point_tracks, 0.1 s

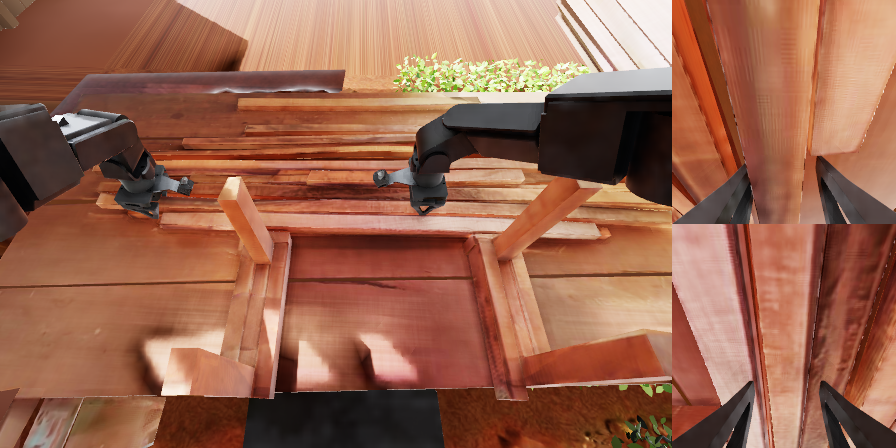R 192 -50 668, 12 50 86, 4 -87 50, 51. L -413 -40 689, -12 51 85, -4 85 -52, 46. Base. Camera 618, 0 -50 -86
0: (429.7, 165.8, 0.565)
1: (423.6, 215.2, 0.650)
2: (420.1, 188.8, 0.685)
10: (132.8, 172.4, 0.587)
11: (151.8, 218.8, 0.672)
12: (161.8, 195.3, 0.706)
base: (0.000, 0.000, 0.000)

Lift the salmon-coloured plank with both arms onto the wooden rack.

0: (429.7, 165.7, 0.565)
1: (423.6, 215.3, 0.650)
2: (420.1, 188.6, 0.686)
10: (132.1, 171.0, 0.586)
11: (151.4, 217.6, 0.671)
12: (161.4, 193.8, 0.705)
